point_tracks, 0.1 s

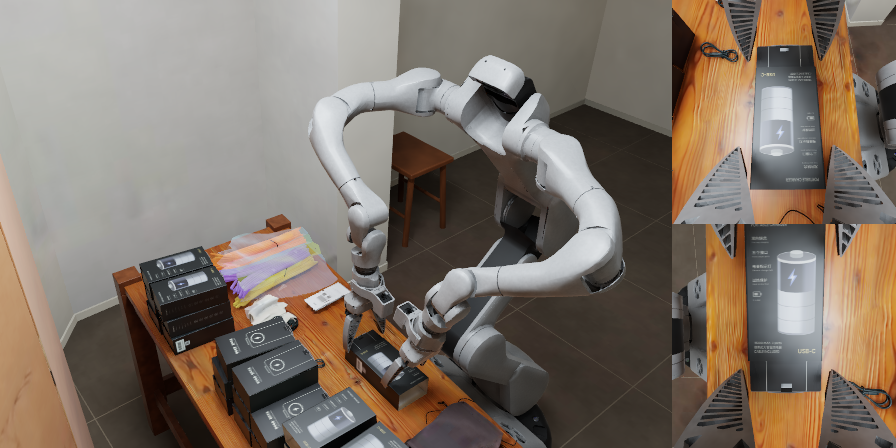R 77 312 1816, 0 83 56, -81 33 -49, 109. L 172 379 1706, -21 62 75, 80 -33 49, 113. Base. Head 0 49. Camera 1353, 0 -83 -56
0: (365.1, 305.0, 1.749)
1: (382.4, 328.8, 1.847)
2: (345.2, 348.5, 1.784)
10: (417.2, 349.6, 1.616)
11: (422.4, 361.0, 1.739)
12: (383.3, 383.8, 1.673)
base: (0.000, 0.000, 0.000)
head: (0.000, 0.856)

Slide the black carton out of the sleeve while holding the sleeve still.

0: (365.3, 305.7, 1.751)
1: (382.5, 329.5, 1.849)
2: (345.4, 349.1, 1.786)
10: (417.1, 350.3, 1.617)
11: (422.5, 361.5, 1.741)
12: (382.8, 384.5, 1.674)
head: (0.000, 0.855)
